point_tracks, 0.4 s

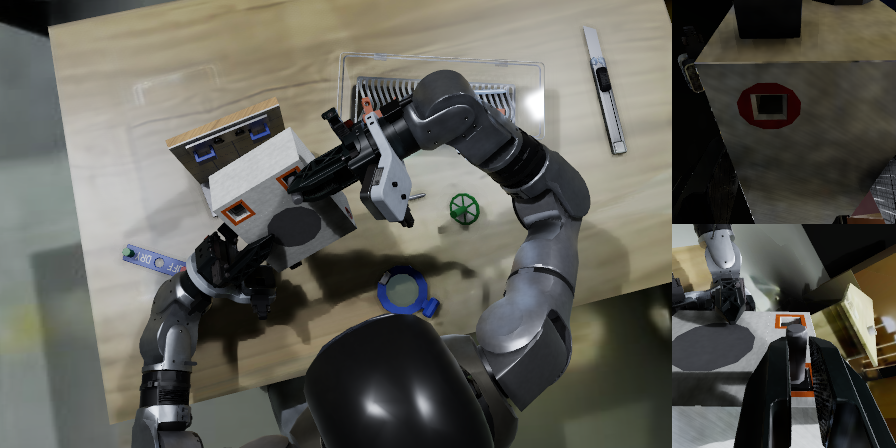R -37 -34 686, -86 47 22, -48 -55 -69, 10. L -83 -2 778, 69 -62 -38, -22 -68 70, 60. Camera 931, 0 -17 -99
0: (401.6, 134.6, 0.660)
1: (308.3, 200.0, 0.697)
2: (293.7, 183.4, 0.676)
10: (204.2, 281.7, 0.824)
11: (261.1, 200.6, 0.806)
12: (270.6, 246.2, 0.750)

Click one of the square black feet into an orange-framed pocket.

0: (401.5, 134.7, 0.659)
1: (311.4, 203.9, 0.700)
2: (290.4, 180.3, 0.671)
10: (205.0, 281.6, 0.824)
11: (264.6, 212.4, 0.791)
12: (268.9, 234.7, 0.764)
